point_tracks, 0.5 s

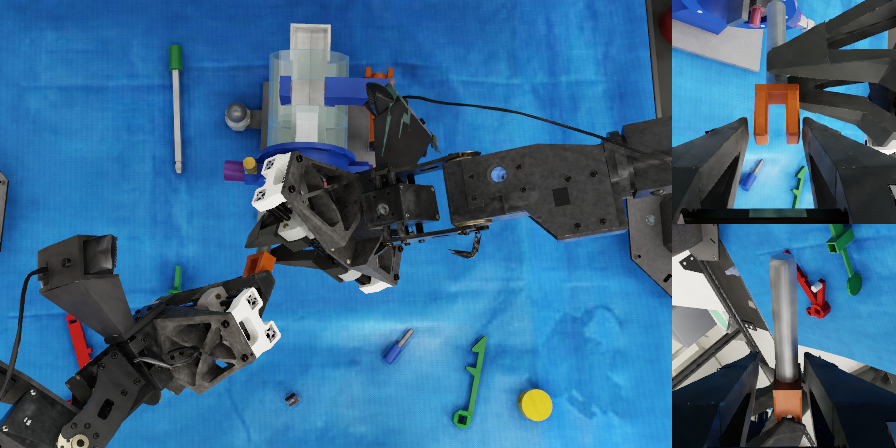R -62 19 602, -76 20 62, 61 52 60, 20. L -76 52 587, 49 -48 73, 74 -21 -64, 23. Camera 809, 2 -21 -98
0: (372.5, 217.7, 0.528)
1: (252.4, 233.2, 0.590)
2: (282.0, 255.1, 0.614)
10: (157.6, 368.9, 0.500)
11: (267.0, 279.0, 0.574)
12: (234.9, 286.3, 0.601)

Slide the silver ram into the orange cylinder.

0: (403.3, 209.4, 0.510)
1: (277.0, 226.6, 0.573)
2: (306.0, 248.4, 0.596)
10: (157.6, 368.8, 0.500)
11: (257.9, 281.0, 0.581)
12: (243.0, 284.4, 0.594)
